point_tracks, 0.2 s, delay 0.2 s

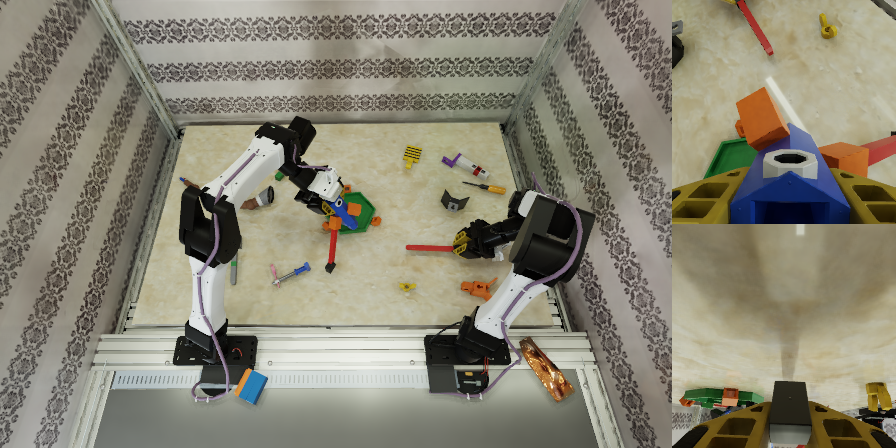R 331 63 1003, -64 33 69, -7 87 -48, 16. L -5 -53 927, 68 56 48, -52 82 -24, 38. Camera 966, -2 -49 -87
0: (500.1, 233.2, 0.921)
1: (457.4, 241.3, 1.012)
2: (458.7, 253.2, 0.995)
10: (299.4, 172.8, 0.870)
11: (327.9, 212.3, 0.921)
12: (339.9, 193.6, 0.934)

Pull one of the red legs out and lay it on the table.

0: (498.2, 238.0, 0.936)
1: (457.8, 249.2, 1.026)
2: (458.6, 255.8, 1.016)
10: (299.4, 172.8, 0.870)
11: (331.9, 206.2, 0.925)
12: (336.0, 199.7, 0.930)
